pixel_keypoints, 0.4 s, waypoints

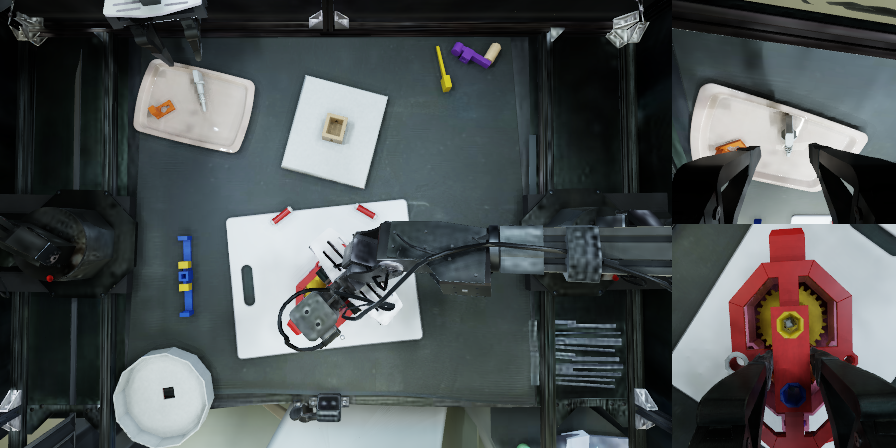R 2 107 577, -30 38 87, -68 -73 9, 28. L -278 -303 637, 4 34 94, 99 -14 1, 42. Camera 701, 1 -3 -100

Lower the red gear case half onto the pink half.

R528567518505603517498589512 L312159500366249500330256500
